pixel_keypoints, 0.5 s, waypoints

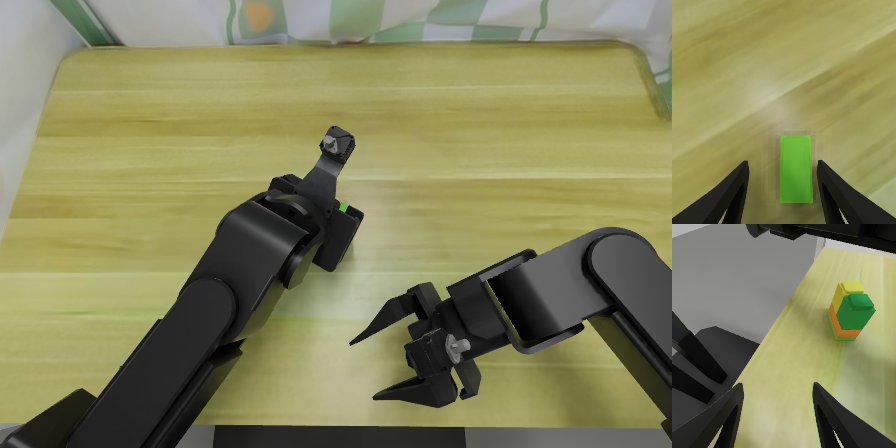R 38 147 361, -80 50 33, -41 -86 30, 53. L -6 -19 449, 32 -23 92, 86 48 -18, 52. Camera 473, -1 -33 -95

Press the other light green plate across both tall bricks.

R645636541557762525524655526 L464530545525517534477475536
